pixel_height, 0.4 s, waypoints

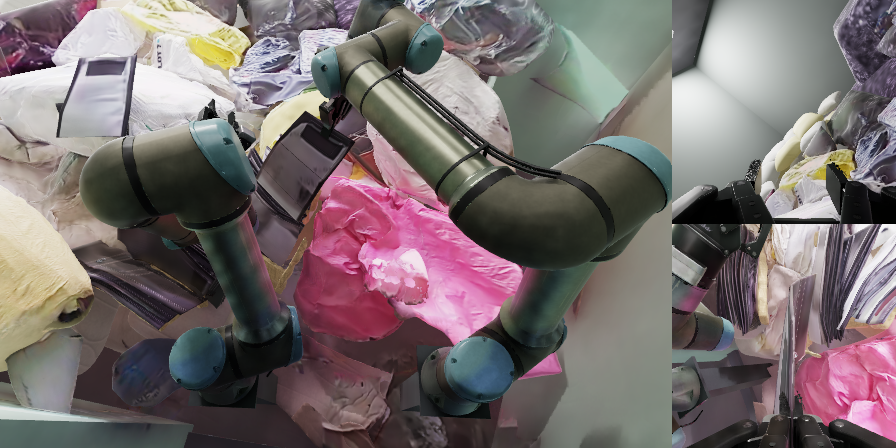R -29 658 611, -38 89 -26, 51 43 74, 3. L -307 698 723, -22 2 98, 61 78 12, 55. Camera 1144, -1 88 48, 100 1 0

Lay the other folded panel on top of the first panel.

R329092513492554501497 L261129422521530476499
